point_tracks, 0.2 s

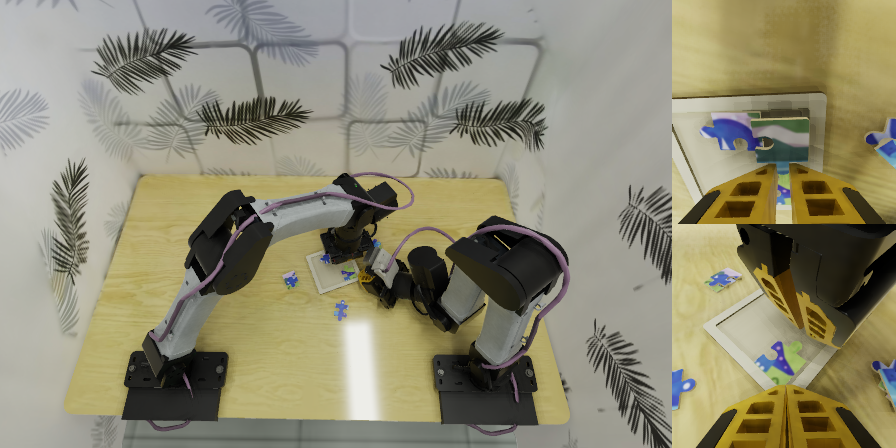R 62 121 903, -79 -10 60, 43 -79 44, 0. L 19 78 915, -5 49 87, 94 -26 20, 7. Camera 866, 0 -48 -88
0: (411.0, 287.2, 0.832)
1: (361.6, 280.5, 0.899)
2: (365.1, 273.1, 0.908)
10: (348.3, 233.2, 0.811)
11: (349.7, 256.1, 0.918)
12: (338.7, 259.3, 0.912)

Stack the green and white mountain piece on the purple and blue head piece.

0: (413.1, 291.9, 0.837)
1: (365.3, 287.4, 0.910)
2: (368.8, 280.1, 0.919)
10: (348.6, 231.6, 0.804)
11: (350.3, 255.0, 0.911)
12: (341.0, 257.9, 0.907)
